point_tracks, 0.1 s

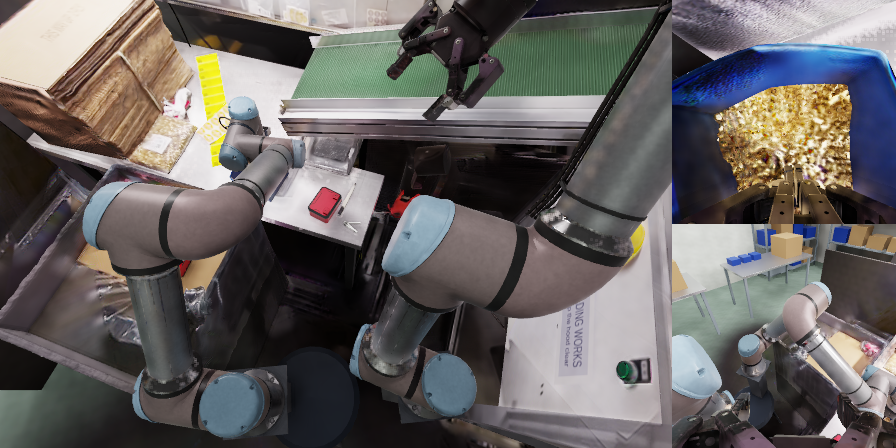R 101 -179 479, -61 61 50, -47 -79 40, 88. L -246 -174 1176, 2 44 90, -78 -56 29, 4. Camera 998, -2 -44 -90
0: (476.9, 20.8, 0.419)
1: (429.2, 123.2, 0.458)
2: (387.5, 74.6, 0.501)
10: (257.8, 152.6, 1.068)
11: (263.1, 172.4, 1.179)
12: (268.0, 175.9, 1.172)

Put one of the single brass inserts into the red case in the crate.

0: (476.9, 20.8, 0.419)
1: (429.1, 123.3, 0.458)
2: (387.4, 74.5, 0.500)
10: (254.6, 144.2, 1.030)
11: (260.8, 165.9, 1.141)
12: (265.0, 168.9, 1.135)
